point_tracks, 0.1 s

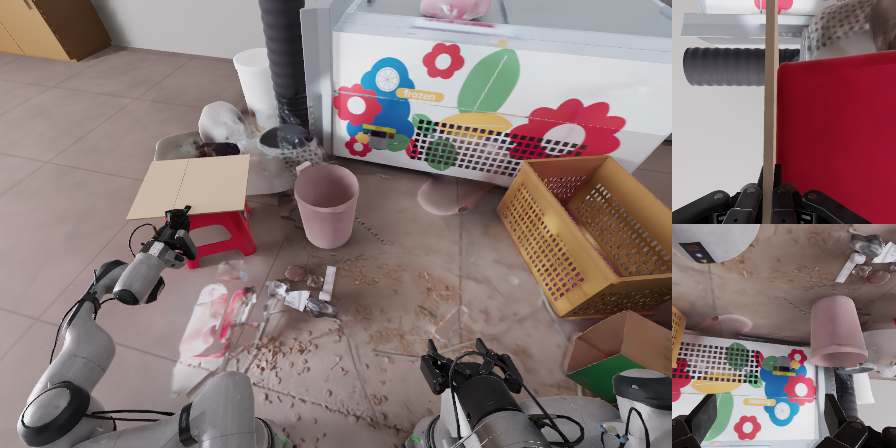R 226 226 562, 0 -31 95, -100 1 0, 89. L -527 -52 1042, 17 -74 65, 0 66 75, 6. Camera 1117, 0 -64 -77
0: (483.2, 396.1, 0.448)
1: (481.7, 341.4, 0.562)
2: (424.9, 341.9, 0.562)
10: (169.9, 235.0, 0.964)
11: (189.5, 211.9, 1.052)
12: (186.6, 206.7, 1.032)

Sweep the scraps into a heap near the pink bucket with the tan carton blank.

10: (173.0, 236.5, 0.964)
11: (193.0, 212.6, 1.049)
12: (190.3, 207.9, 1.030)
